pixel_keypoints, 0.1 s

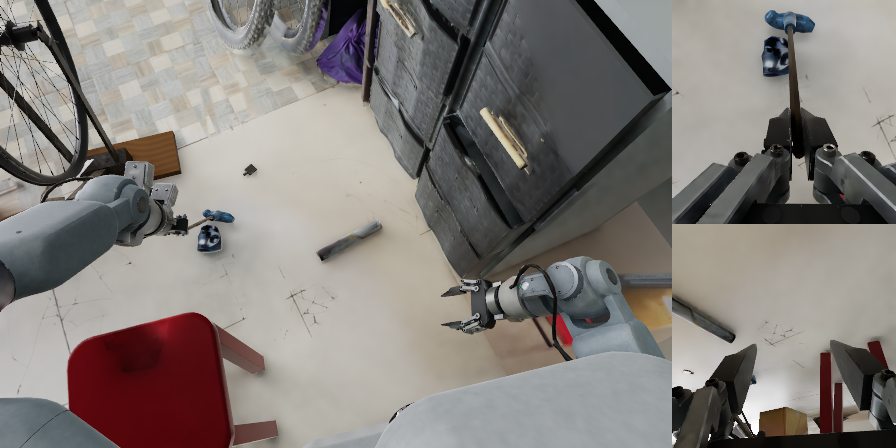R 227 178 956, -54 27 79, -8 93 -37, 59. L -332 17 1009, 5 16 99, 100 2 -6, 8. Camera 1194, 0 -38 -93

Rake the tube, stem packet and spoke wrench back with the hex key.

R655616500608598501609659499 L332479486360487489351487489
